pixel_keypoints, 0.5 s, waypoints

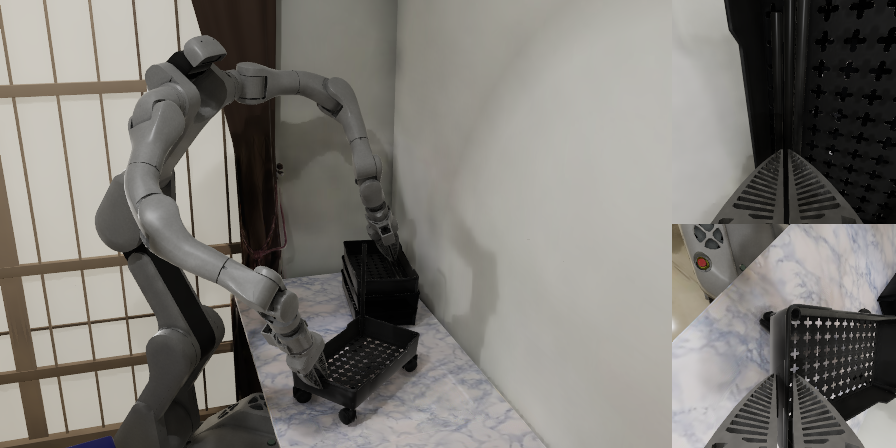R -39 394 1718, 28 67 69, 49 -72 49, 18. L 192 110 2328, 28 69 66, -93 36 1, 2. Camera 1061, 0 -94 -34

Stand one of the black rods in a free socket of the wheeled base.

R470695500482740501487726499 L548519503552558503561552503
